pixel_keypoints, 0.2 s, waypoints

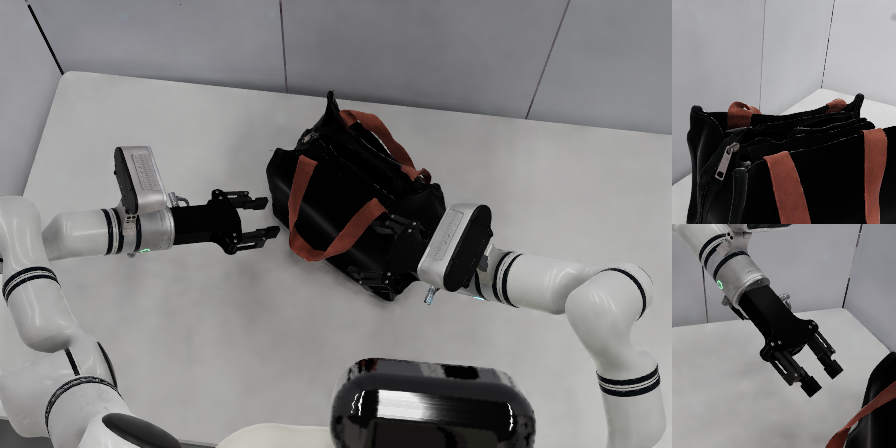R 46 33 1075, -70 -12 70, 43 -86 29, 60. L -101 -8 1165, 86 -8 51, 36 80 -47, 42. Camera 1224, 0 -43 -90

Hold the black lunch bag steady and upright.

R594531495513552506541468500 L332475500422491505405432505
